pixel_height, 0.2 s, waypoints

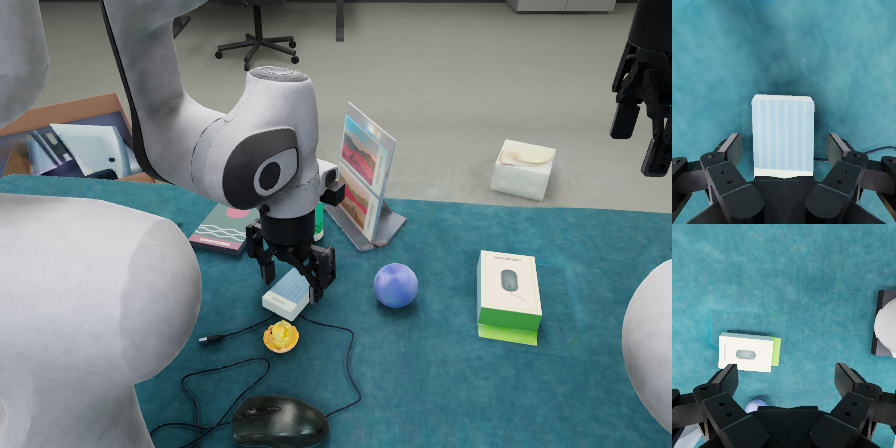R 317 261 493, 1 100 -6, -10 -5 -99, 85. L -67 541 585, -1 100 0, 86 0 -51, 76. Camera 566, 0 59 81, 100 0 0

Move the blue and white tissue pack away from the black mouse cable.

L292289020500500500496
